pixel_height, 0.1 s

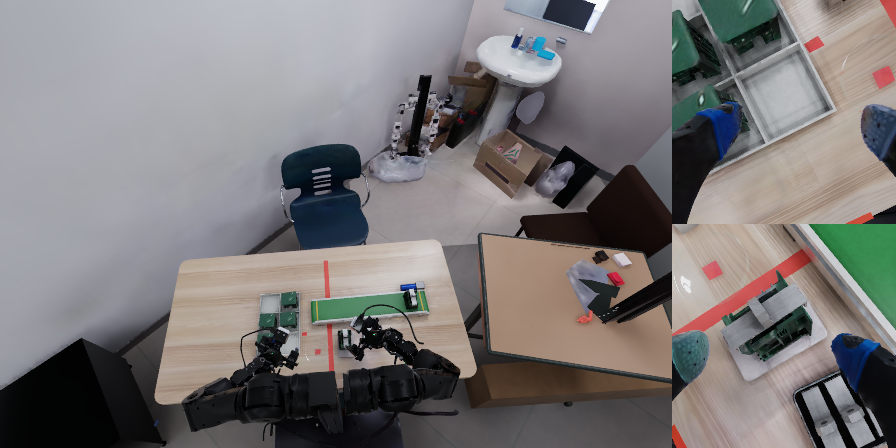R 22 1300 394, -64 71 27, 48 10 87, 79. L -219 1286 363, 24 77 60, 90 5 -42, 76. Camera 1396, -2 82 57, 100 3 0

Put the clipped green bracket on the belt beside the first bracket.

R349337105492529490501 L272348107506464496501
